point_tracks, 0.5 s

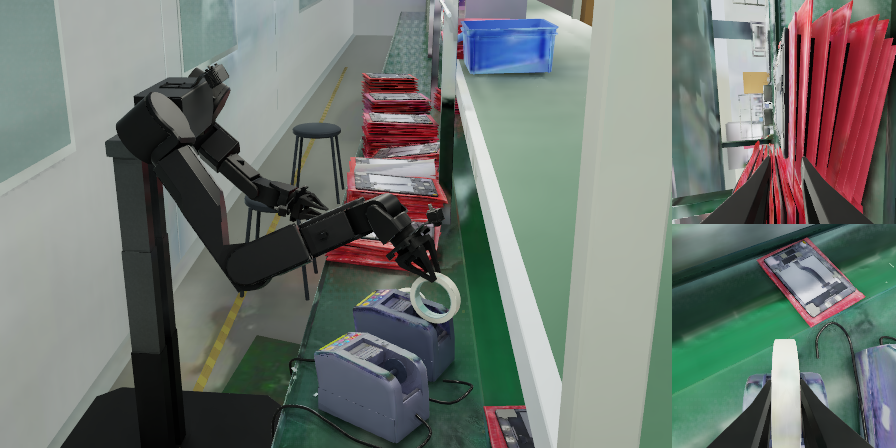R 200 104 1567, 61 78 -13, -54 29 -79, 20. L -37 -34 2259, 88 33 -33, -19 90 39, 23. Camera 857, 0 -94 -34
0: (397.2, 228.7, 1.583)
1: (437.8, 271.2, 1.583)
2: (429.1, 277.9, 1.551)
10: (288.4, 199.7, 2.299)
11: (322.1, 219.2, 2.267)
12: (324.7, 205.9, 2.251)

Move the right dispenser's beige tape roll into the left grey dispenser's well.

0: (396.0, 238.8, 1.591)
1: (435.1, 282.0, 1.590)
2: (427.8, 287.8, 1.563)
10: (288.5, 199.7, 2.299)
11: (322.1, 219.2, 2.268)
12: (324.8, 205.6, 2.251)
